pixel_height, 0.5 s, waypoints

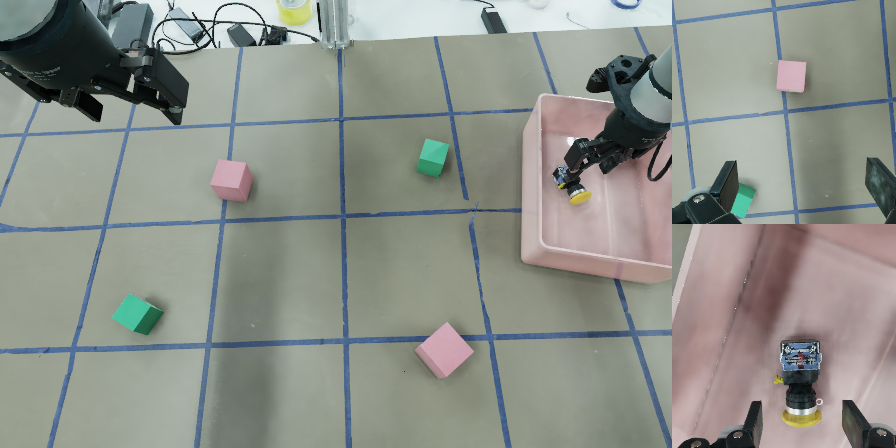R 422 612 371, -1 100 0, 98 1 19, 60. L -237 336 289, -2 98 22, 100 4 -6, 88. Camera 692, -4 91 41, 100 5 0

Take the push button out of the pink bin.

R580172055500498500499
